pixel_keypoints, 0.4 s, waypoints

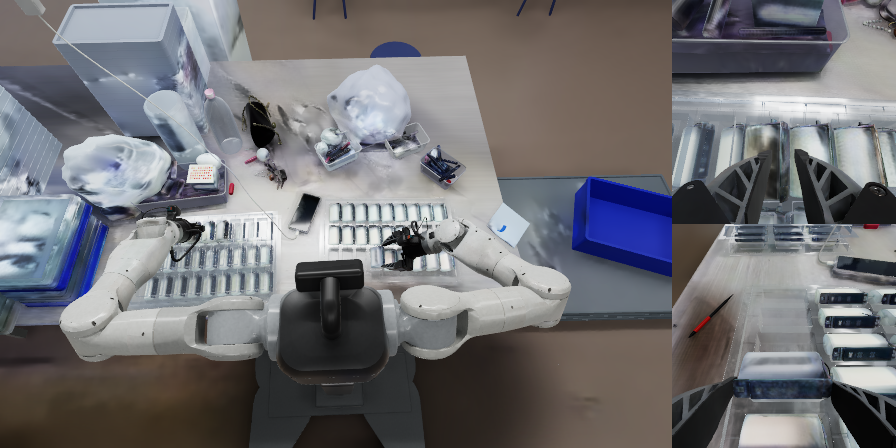R 169 107 1253, -75 29 59, 1 -89 46, 72. L -488 16 1264, 6 -9 99, 99 -9 -7, 18. Camera 1232, -2 -46 -89

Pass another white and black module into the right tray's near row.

R580538518549561524549540509 L344518517368510515354513516
